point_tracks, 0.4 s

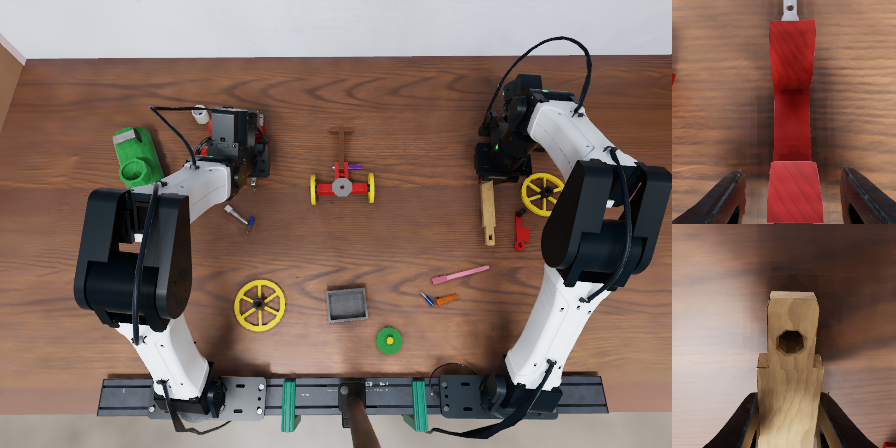R 323 -96 837, 0 33 94, 100 6 -3, 23. L -180 -151 847, 3 -31 95, 100 3 -2, 45. Camera 794, 0 -34 -94
0: (511.2, 150.1, 0.723)
1: (477.5, 178.3, 0.837)
2: (498.0, 179.6, 0.836)
10: (238.0, 162.5, 0.733)
11: (267.7, 154.2, 0.846)
12: (237.7, 153.3, 0.848)

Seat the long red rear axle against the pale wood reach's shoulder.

0: (511.2, 150.1, 0.723)
1: (481.2, 178.5, 0.837)
2: (494.3, 179.3, 0.836)
10: (238.1, 162.4, 0.733)
11: (258.4, 153.9, 0.847)
12: (247.0, 153.6, 0.847)
